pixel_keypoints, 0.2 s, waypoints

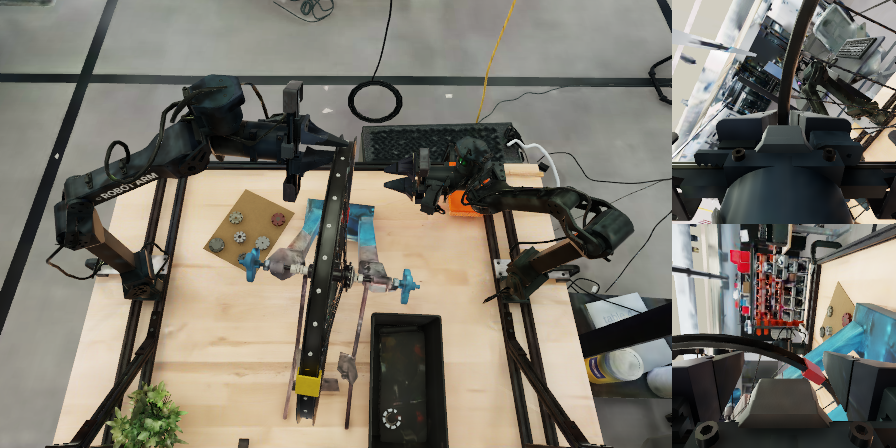R 123 -109 962, -99 -2 13, 12 36 93, 66. L 7 -114 633, 99 11 -5, -7 84 55, 11. Camera 1033, 1 -42 -91

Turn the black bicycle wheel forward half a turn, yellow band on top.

R589414518540389505536421510 L440361597509387590510363606
